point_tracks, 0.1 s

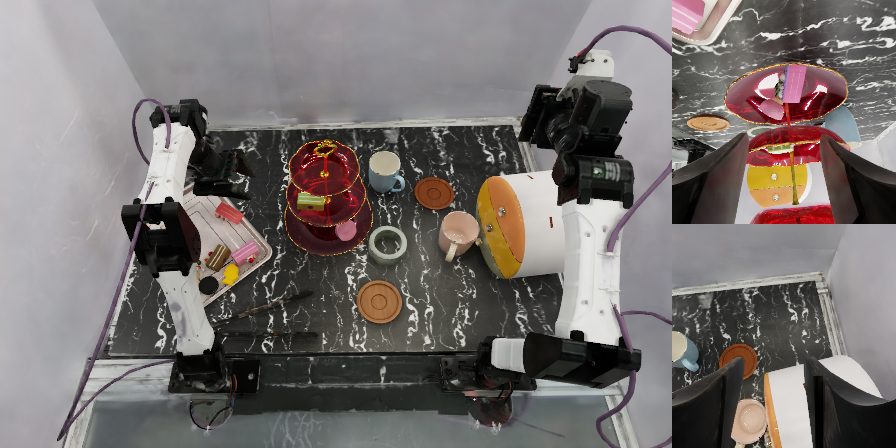R 380 -194 746, 13 -65 74, 99 10 -9, 48. L -218 -94 979, 31 43 84, 8 -90 43, 55. Camera 965, -3 -50 -86
0: (560.3, 152.7, 0.656)
1: (523.0, 117.2, 0.749)
2: (561.4, 120.2, 0.742)
10: (218.2, 156.5, 0.878)
11: (248.6, 171.9, 0.996)
12: (243.1, 198.5, 0.963)

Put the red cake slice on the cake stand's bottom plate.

0: (560.4, 152.6, 0.656)
1: (523.1, 117.2, 0.748)
2: (561.3, 120.2, 0.743)
10: (196.7, 162.3, 0.921)
11: (227.6, 179.3, 1.039)
12: (212.8, 205.6, 1.005)
